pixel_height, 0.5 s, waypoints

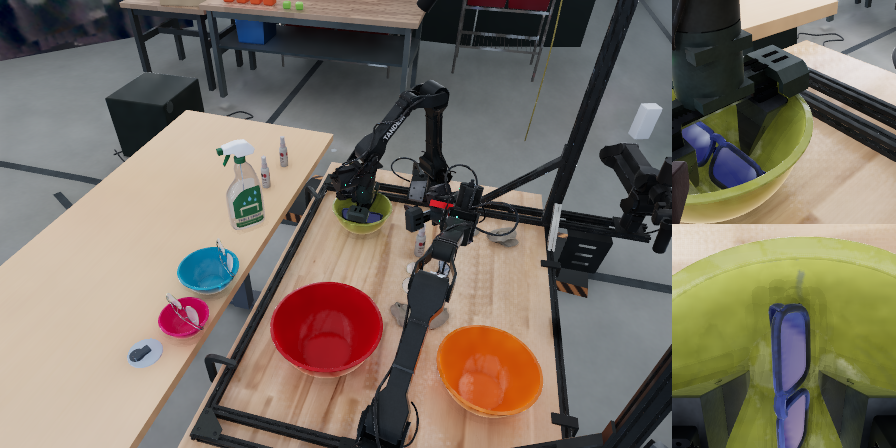R 84 953 1182, -4 100 2, -29 1 -96, 57. L 233 809 1068, -49 24 84, 86 1 50, 79. Camera 981, 0 64 77, 100 0 0

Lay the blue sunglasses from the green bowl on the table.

R362218027500500500472 L419204172500500500501
